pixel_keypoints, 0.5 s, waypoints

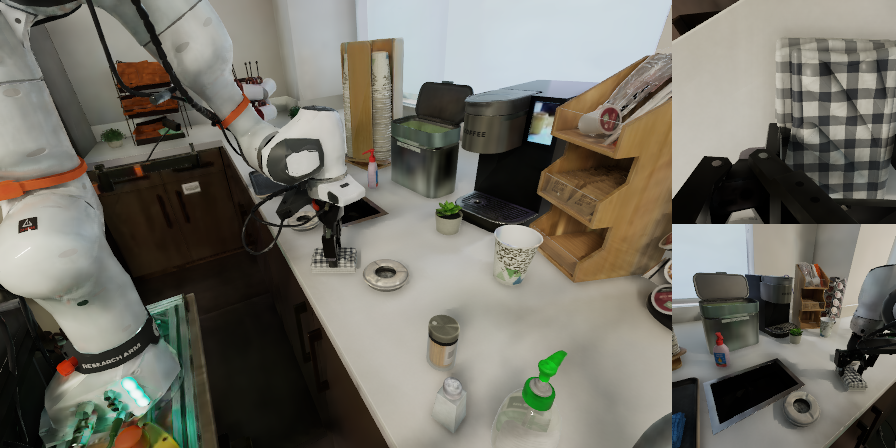R -2 78 791, 8 87 49, 11 -49 86, 66. Camera 484, -9 -87 -49

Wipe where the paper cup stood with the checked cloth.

R499458399501541428505524388
